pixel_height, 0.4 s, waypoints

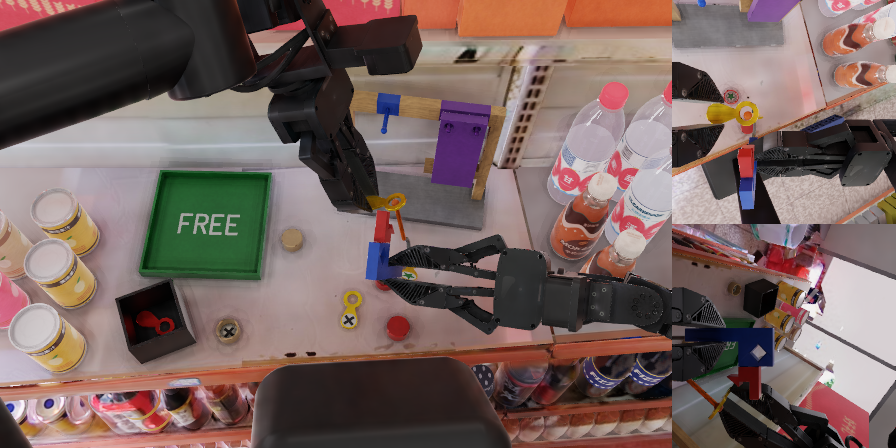R 43 677 315, -93 25 27, 12 -48 87, 14. L 4 643 394, 35 90 -27, -31 -16 -94, 21. Camera 852, -3 87 49, 100 4 0

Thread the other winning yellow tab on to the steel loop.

R397272174500500500486 L368220174499500500487
